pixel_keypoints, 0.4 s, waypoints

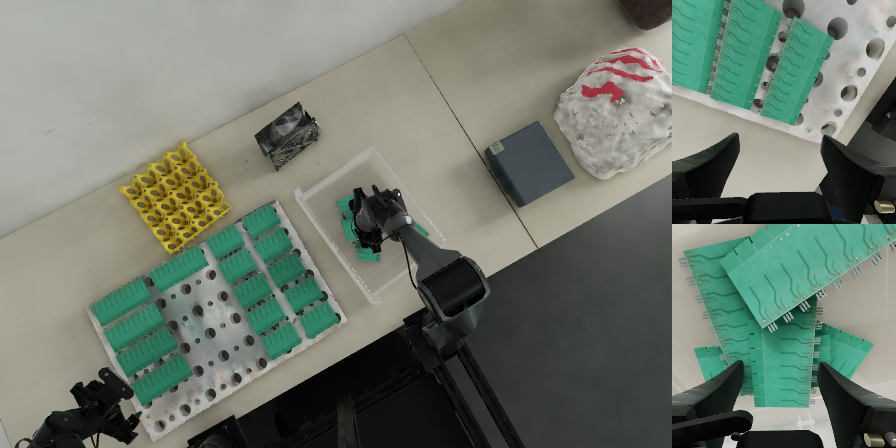R 66 5 1082, -12 19 98, 28 95 -15, 74. L -471 394 931, 1 16 99, 78 62 -11, 82. Camera 1111, 0 -15 -99

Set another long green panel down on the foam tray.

R534490500520480499530527501 L256791500303788500272745500
